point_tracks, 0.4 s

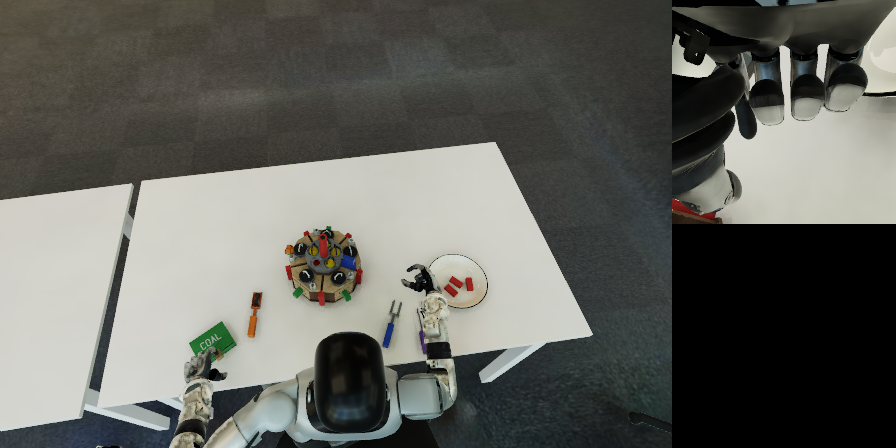R 209 155 1141, -74 -2 67, -51 67 -54, 32, tips -13 -74 136, -14 -119 135, 2 -82 86, 16 -84 82, 28 -86 76. L -312 378 1031, 44 27 86, -51 -71 49, 53, tips 12 64 139, 10 131 135, 17 82 84, 30 83 78, 44 87 71. Camera 1121, -2 -56 -83
0: (444.2, 281.5, 1.061)
1: (410.1, 269.9, 1.155)
2: (402.8, 283.0, 1.127)
3: (-0.013, -0.074, 0.136)
4: (-0.014, -0.119, 0.135)
5: (0.002, -0.082, 0.086)
6: (0.016, -0.084, 0.082)
7: (0.028, -0.086, 0.076)
10: (184.0, 368.0, 0.928)
11: (214.1, 353.7, 1.048)
12: (224.0, 378.1, 1.013)
13: (0.012, 0.064, 0.139)
14: (0.010, 0.131, 0.135)
15: (0.017, 0.082, 0.084)
16: (0.030, 0.083, 0.078)
17: (0.044, 0.087, 0.071)

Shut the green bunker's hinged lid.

0: (444.2, 281.5, 1.061)
1: (410.3, 269.8, 1.156)
2: (402.7, 283.2, 1.127)
3: (-0.013, -0.075, 0.136)
10: (186.5, 372.0, 0.937)
11: (215.5, 357.7, 1.059)
12: (225.9, 383.0, 1.021)
13: (0.012, 0.065, 0.139)
